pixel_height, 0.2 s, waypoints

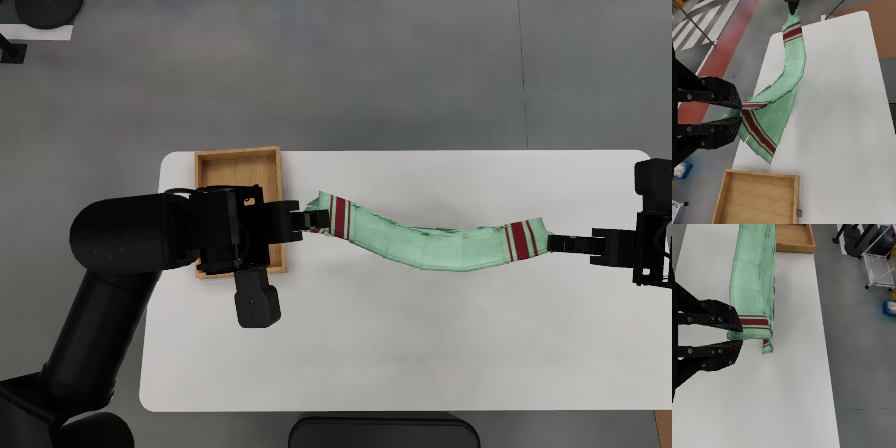R 384 827 186, -27 92 27, 96 28 1, 12. L -32 749 205, 41 87 27, -90 43 1, 12. Camera 1099, 0 97 26, 100 0 0

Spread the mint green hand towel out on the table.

R582224309499502505488 L319213338498501507488
